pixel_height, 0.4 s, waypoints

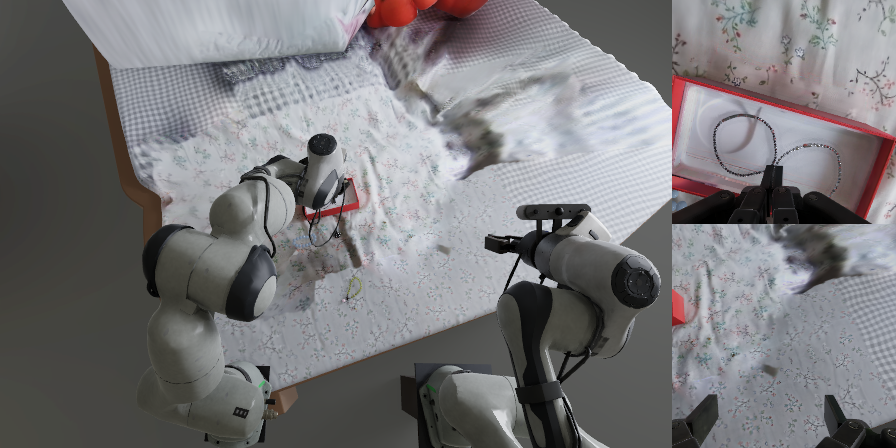R 406 797 262, 1 88 47, 100 -2 2, 88. L 6 1113 495, 8 100 4, 87 -9 49, 3. Camera 1190, 2 94 35, 100 -2 0

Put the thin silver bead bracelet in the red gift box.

L333198072501502502497
